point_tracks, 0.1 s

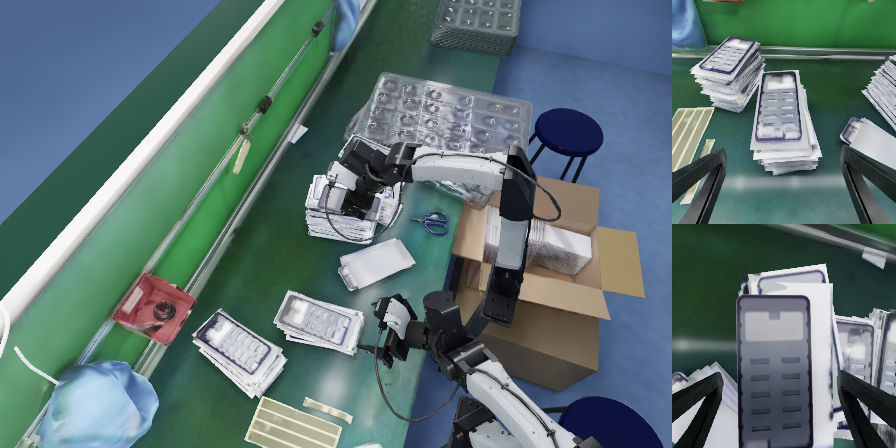R 38 -74 1136, -39 20 90, 29 -90 32, 97. L 76 225 942, -83 -3 56, 35 -80 49, 97. Camera 1075, 0 -56 -83
0: (371.1, 183.1, 1.028)
1: (343.8, 215.8, 1.117)
2: (356.3, 176.9, 1.155)
10: (421.8, 335.8, 0.875)
11: (378.5, 302.8, 0.971)
12: (361.8, 351.5, 0.913)

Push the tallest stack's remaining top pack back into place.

0: (371.2, 185.0, 1.032)
1: (344.3, 217.6, 1.121)
2: (356.8, 178.5, 1.159)
10: (421.8, 335.8, 0.875)
11: (378.7, 302.7, 0.971)
12: (361.7, 351.8, 0.913)
